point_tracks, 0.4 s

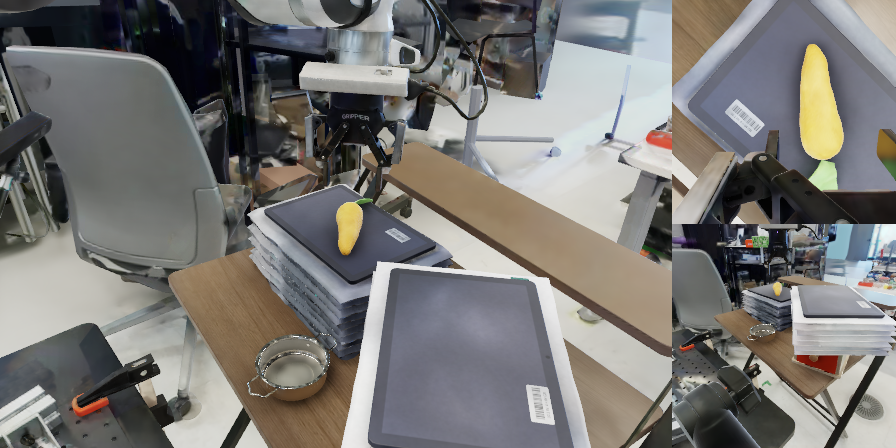R 24 -58 829, -4 94 35, -98 -10 16, 74. Camera 572, 0 -86 -51
0: (356.7, 102.7, 0.787)
1: (383.9, 187.7, 0.822)
2: (321.3, 182.0, 0.836)

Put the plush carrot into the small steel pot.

0: (351.8, 142.7, 0.807)
1: (373.9, 221.5, 0.848)
2: (325.9, 219.7, 0.852)
